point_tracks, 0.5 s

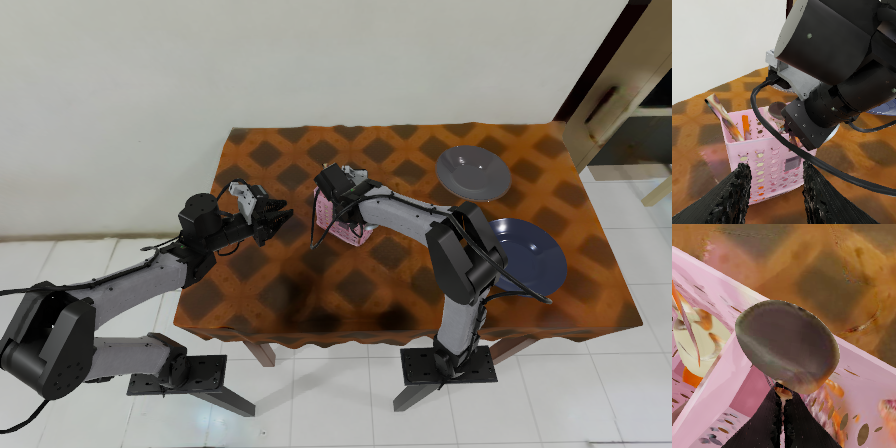R 55 -43 929, 15 -6 99, 99 3 -15, 4. L -115 -34 790, 83 -36 42, 55 66 -51, 32. Camera 870, 0 -55 -83
0: (352.1, 209.0, 0.811)
1: (352.3, 207.9, 0.931)
2: (361.2, 208.1, 0.928)
10: (234.5, 228.7, 0.739)
11: (290.6, 216.5, 0.776)
12: (279.6, 201.8, 0.803)

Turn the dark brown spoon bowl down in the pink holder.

0: (357.0, 193.6, 0.754)
1: (357.4, 193.1, 0.873)
2: (365.4, 193.5, 0.870)
10: (245.3, 220.5, 0.730)
11: (300.0, 204.0, 0.770)
12: (287.5, 196.1, 0.806)
